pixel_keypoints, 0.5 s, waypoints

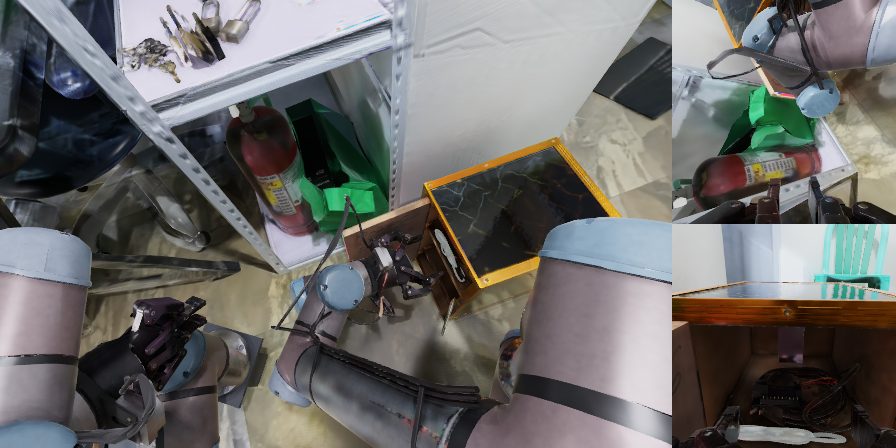R 213 70 755, 91 -23 34, 37 82 -43, 88. L -208 131 496, 35 -32 88, -12 92 38, 26. Camera 1061, -13 -42 -90

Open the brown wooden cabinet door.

R578554572612503544635562546 L286718500360650498359616502
